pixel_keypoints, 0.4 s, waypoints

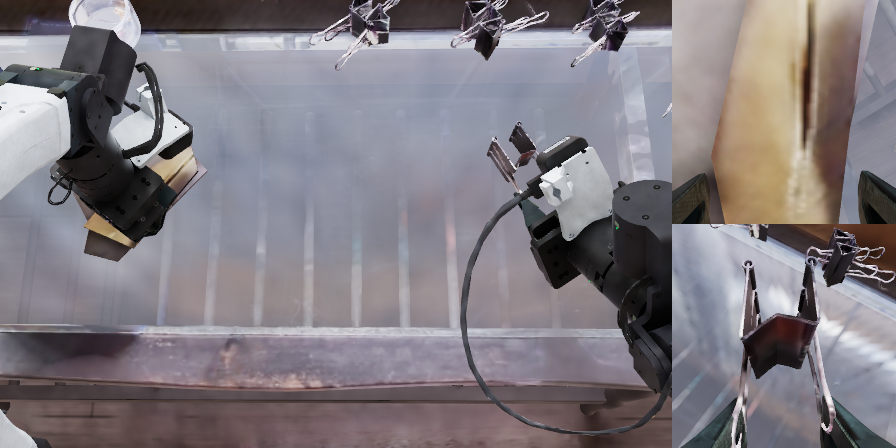R 205 -32 820, -35 -53 77, 84 -55 0, 40. L -230 -20 909, 3 33 94, 80 56 -22, 73. Camera 864, -4 -33 -94

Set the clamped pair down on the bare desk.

R688566487614457482648405455 L262376477335494475257403483
